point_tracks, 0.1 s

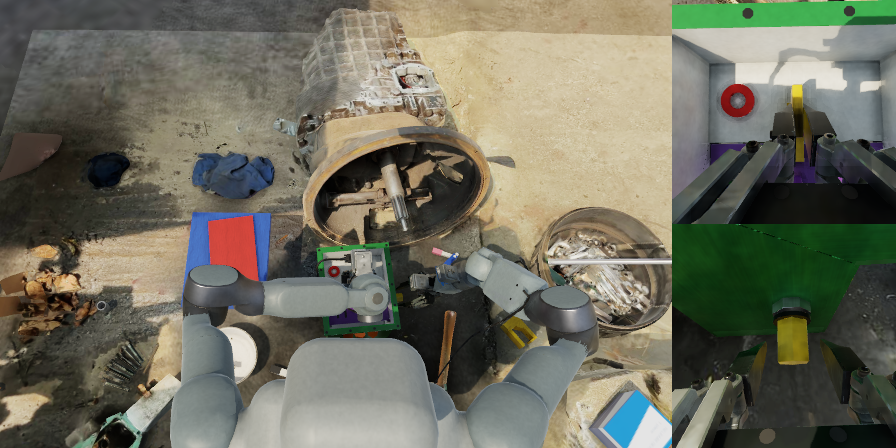R 183 214 1553, -67 34 66, -10 -92 38, 47. L 52 133 1497, -8 -9 99, 100 -7 7, 8. Camera 1583, -1 -38 -93
0: (431.2, 286.4, 1.474)
1: (400.5, 308.6, 1.541)
2: (397.2, 286.2, 1.566)
10: (359.8, 279.7, 1.378)
11: (359.5, 270.9, 1.498)
12: (349.7, 271.7, 1.496)

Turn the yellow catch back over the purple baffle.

0: (431.2, 286.4, 1.474)
1: (400.4, 308.1, 1.541)
2: (397.2, 286.9, 1.565)
10: (359.8, 279.7, 1.378)
11: (358.2, 271.0, 1.497)
12: (351.1, 271.6, 1.496)
